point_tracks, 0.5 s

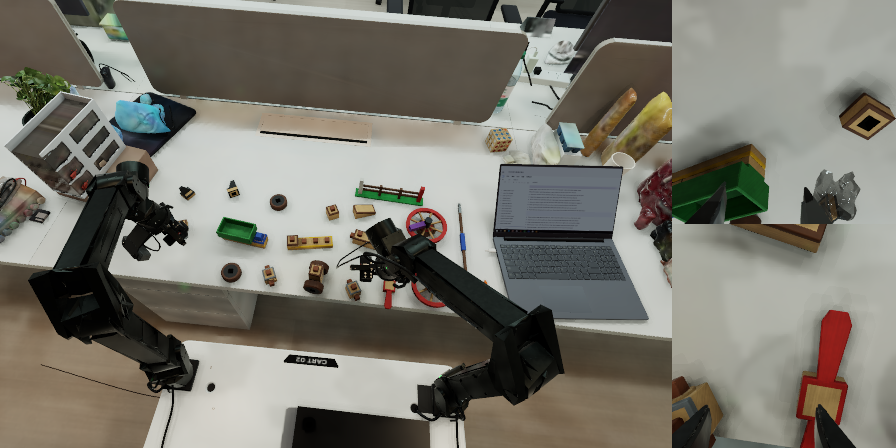R 110 124 889, -9 26 96, 100 5 8, 52. L -392 18 889, 16 35 92, -73 -59 35, 38. Camera 888, 2 -52 -85
0: (390.9, 266.3, 0.774)
1: (365.4, 272.8, 0.887)
2: (393.7, 273.8, 0.892)
10: (149.4, 213.4, 0.778)
11: (173.7, 224.5, 0.899)
12: (187.0, 238.2, 0.878)

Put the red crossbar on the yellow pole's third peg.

0: (400.1, 276.4, 0.776)
1: (377.8, 281.5, 0.893)
2: (407.0, 285.9, 0.889)
10: (149.4, 213.4, 0.778)
11: (173.8, 224.6, 0.898)
12: (186.8, 238.0, 0.879)
